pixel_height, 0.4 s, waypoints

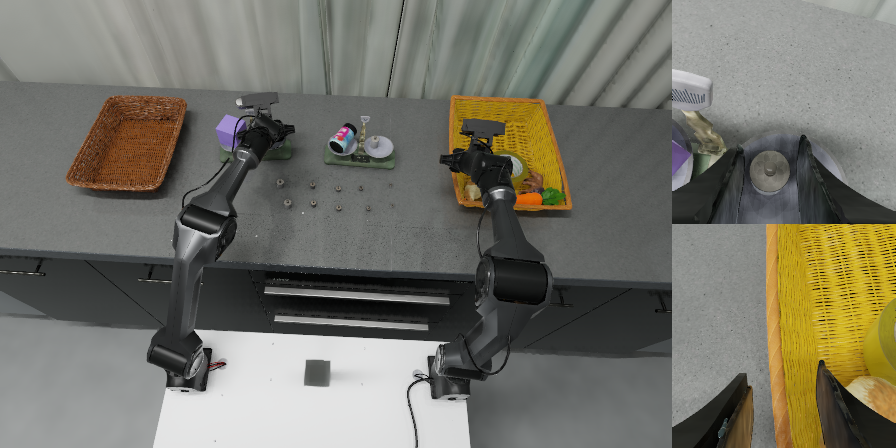R 334 760 631, 8 72 69, 99 0 -12, 34. L -168 812 763, -15 70 70, 98 1 20, 32. Camera 882, 2 86 50, 100 -2 0

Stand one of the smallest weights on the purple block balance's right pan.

R464160123500500500501 L266131070500499500496
